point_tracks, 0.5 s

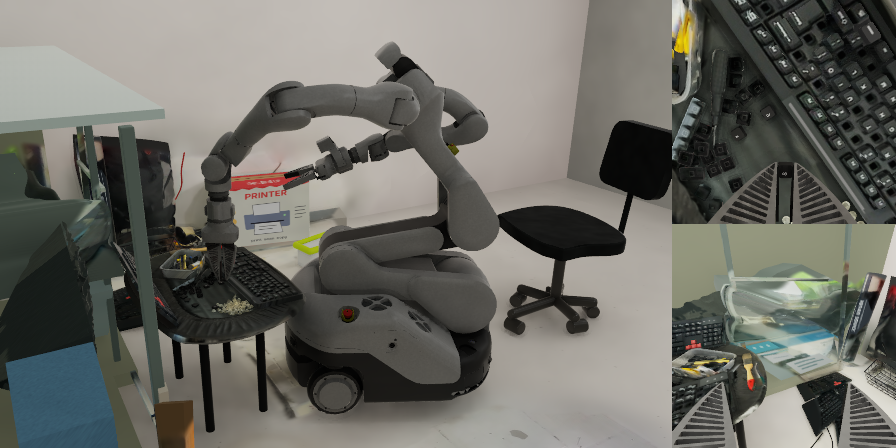R -173 -150 2232, -93 35 9, -5 -36 93, 119. L -331 153 1870, -1 94 34, 100 3 -6, 13. Base. Camera 837, 0 -94 -34
0: (318.5, 168.9, 2.222)
1: (286.2, 187.3, 2.168)
2: (287.1, 175.4, 2.297)
10: (221.2, 237.8, 1.830)
11: (228.9, 276.2, 1.869)
12: (217.8, 275.8, 1.871)
base: (0.000, 0.000, 0.000)

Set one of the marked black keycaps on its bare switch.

0: (318.4, 168.9, 2.222)
1: (286.1, 187.3, 2.168)
2: (287.0, 175.4, 2.297)
10: (259.6, 239.2, 1.821)
11: (264.9, 278.9, 1.853)
12: (257.6, 276.2, 1.871)
base: (0.000, 0.000, 0.001)
